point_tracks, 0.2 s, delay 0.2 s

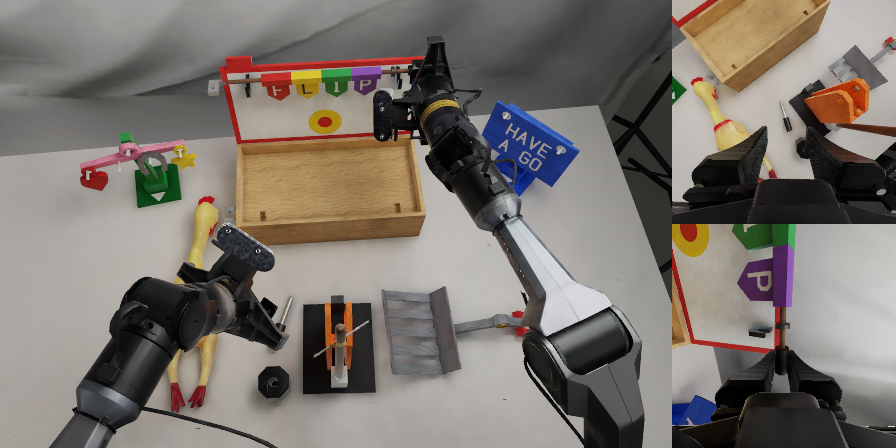R 128 -235 800, -10 -68 73, -4 -73 -69, 14. L -111 106 714, 26 10 96, 81 52 -27, 46. Camera 899, 0 -43 -90
0: (438.1, 112.4, 0.713)
1: (418.3, 81.9, 0.812)
2: (419.9, 61.2, 0.789)
10: (212.8, 305.9, 0.599)
11: (273.7, 314.8, 0.705)
12: (236.7, 287.5, 0.723)

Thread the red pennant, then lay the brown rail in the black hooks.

0: (439.2, 109.6, 0.715)
1: (418.4, 73.4, 0.807)
2: (419.5, 61.4, 0.793)
10: (212.7, 306.1, 0.599)
11: (273.6, 314.7, 0.705)
12: (236.9, 287.6, 0.723)
